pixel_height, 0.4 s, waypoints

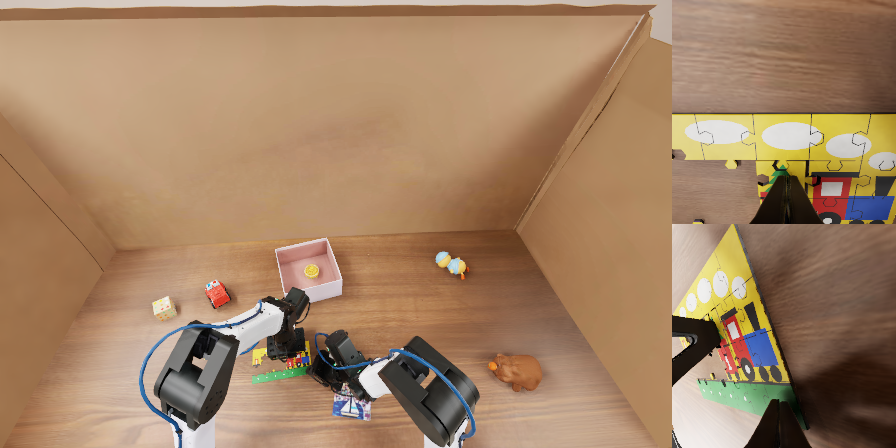R -81 895 301, -70 68 23, 64 73 -24, 1. L -143 892 344, 0 100 -2, 99 0 17, 2. Camera 909, -1 72 70, 100 1 0

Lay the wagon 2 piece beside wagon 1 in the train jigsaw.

R311371010499501498501 L290350031505500498499
